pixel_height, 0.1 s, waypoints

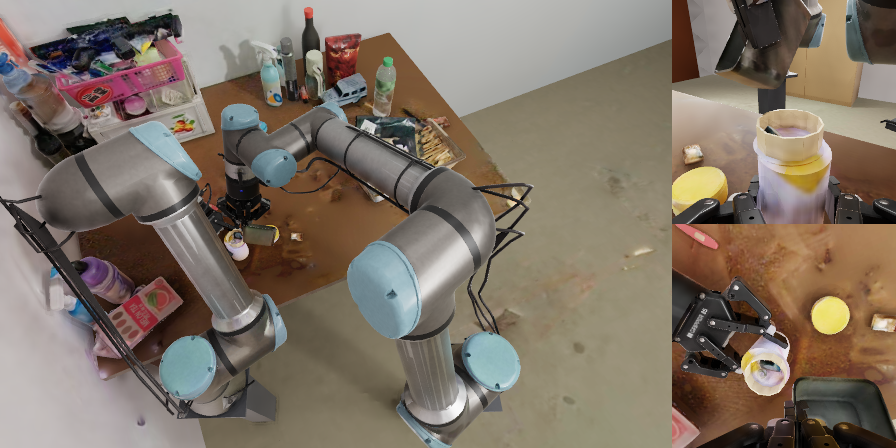R -235 891 499, -12 95 -29, 99 14 4, 4. L -282 1011 500, 76 37 -53, -57 0 -82, 52. Camera 1055, 0 87 49, 100 0 0

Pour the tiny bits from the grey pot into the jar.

R277224104518532466497 L237246044500500500461
